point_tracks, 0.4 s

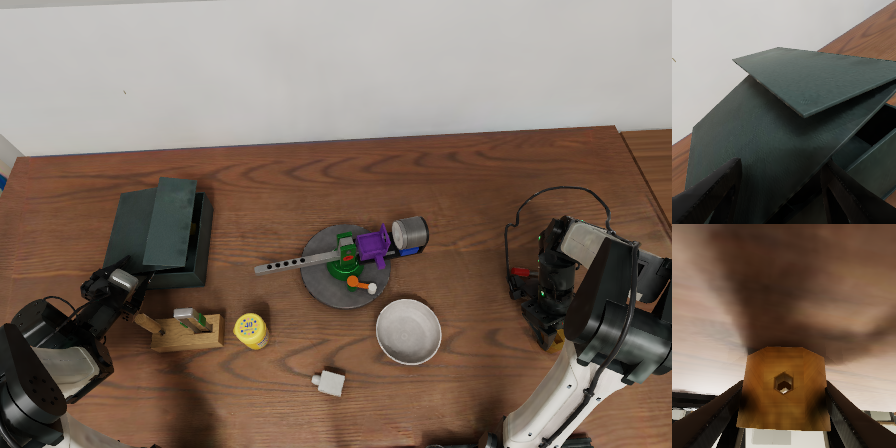R 430 226 779, 22 86 46, 93 -33 17, 44. L -388 87 773, 33 -72 61, 83 53 18, 51. Camera 819, -1 -48 -88
0: (555.5, 290.4, 0.725)
1: (539.7, 344.2, 0.774)
2: (566.6, 332.0, 0.785)
10: (94.6, 321.4, 0.699)
11: (154.3, 277.4, 0.779)
12: (121.3, 258.9, 0.766)

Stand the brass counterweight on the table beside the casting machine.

0: (555.6, 290.0, 0.724)
1: (542.3, 342.6, 0.775)
2: (564.2, 332.7, 0.784)
10: (91.7, 331.0, 0.689)
11: (152.3, 285.5, 0.770)
12: (119.0, 266.9, 0.757)
